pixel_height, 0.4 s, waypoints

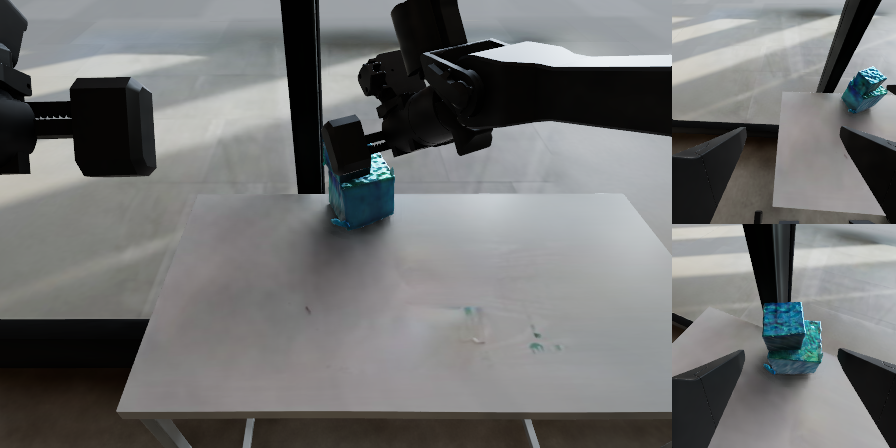R 54 310 477, -31 66 68, 91 0 42, 86. L -221 188 283, -6 65 76, 100 1 7, 86. Camera 495, 0 70 72, 100 0 0

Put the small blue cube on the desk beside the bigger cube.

R365145171499496500500 L067148307500500500501
